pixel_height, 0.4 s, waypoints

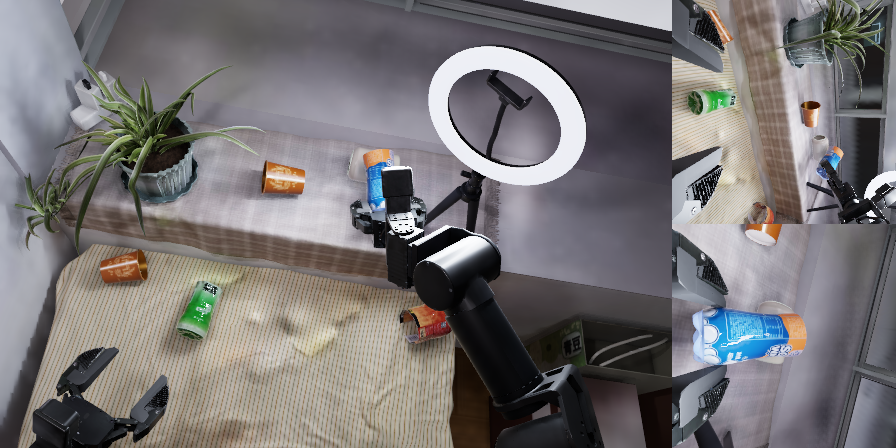R 227 867 511, 4 63 77, 98 -17 9, 66. L -186 877 184, 42 38 83, 89 0 -45, 82. Camera 1144, 13 88 46, 99 -15 0

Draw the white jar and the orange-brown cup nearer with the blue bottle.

R386194306500500500494 L144359267500500500500
